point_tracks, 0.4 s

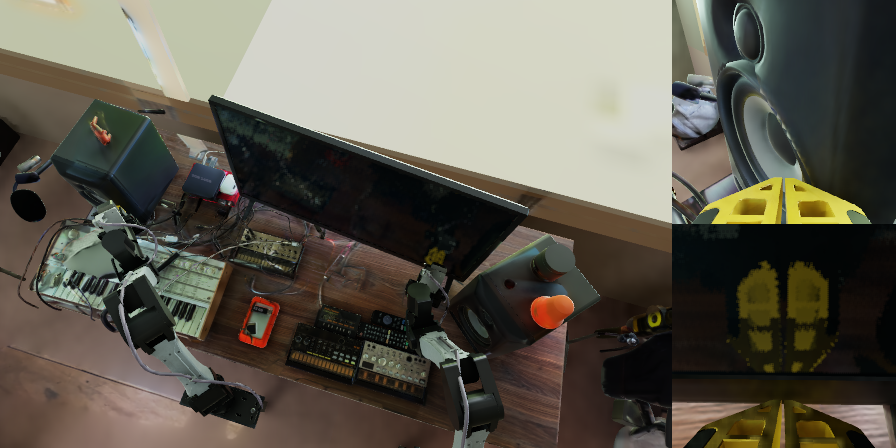R 270 143 1264, 34 -60 73, 93 35 -14, 0. L -623 -38 1216, -52 -74 42, 85 -47 22, 0. Camera 1258, 2 -40 -92
0: (421.1, 303.7, 1.177)
1: (425.9, 272.2, 1.266)
2: (432.5, 274.7, 1.263)
10: (125.7, 243.0, 1.165)
11: (115.7, 208.6, 1.218)
12: (108.7, 211.9, 1.214)

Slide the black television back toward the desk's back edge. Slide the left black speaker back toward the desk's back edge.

0: (421.4, 301.9, 1.176)
1: (426.3, 270.2, 1.264)
2: (432.9, 272.7, 1.261)
10: (124.4, 242.0, 1.164)
11: (115.6, 206.7, 1.217)
12: (108.6, 209.8, 1.213)
